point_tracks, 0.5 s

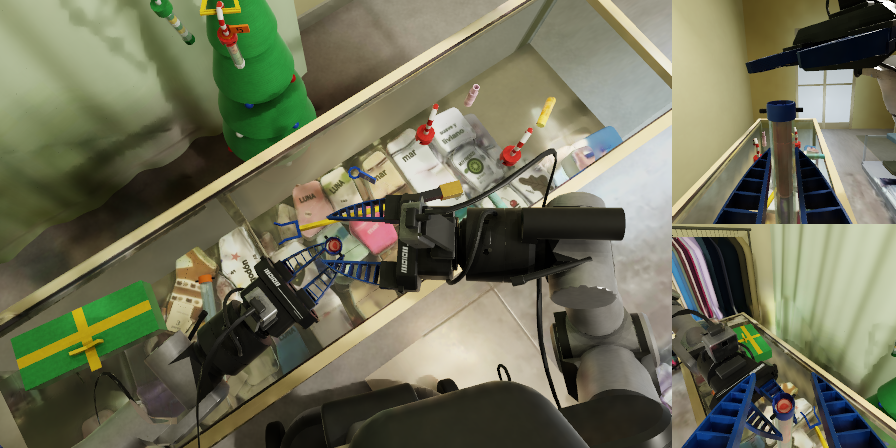R 0 22 622, -96 -2 26, 9 -96 25, 55. L -6 45 705, 76 -65 -1, 63 75 -20, 22. Camera 910, 0 -25 -97
0: (429.3, 243.9, 0.591)
1: (332.9, 268.9, 0.613)
2: (338.3, 213.2, 0.632)
10: (270.0, 307.0, 0.706)
11: (341.0, 265.4, 0.701)
12: (323.1, 243.8, 0.709)

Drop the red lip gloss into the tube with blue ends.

0: (436.3, 235.9, 0.550)
1: (332.6, 264.5, 0.571)
2: (338.7, 202.5, 0.591)
10: (270.0, 307.0, 0.706)
11: (336.3, 259.8, 0.703)
12: (327.8, 249.4, 0.707)
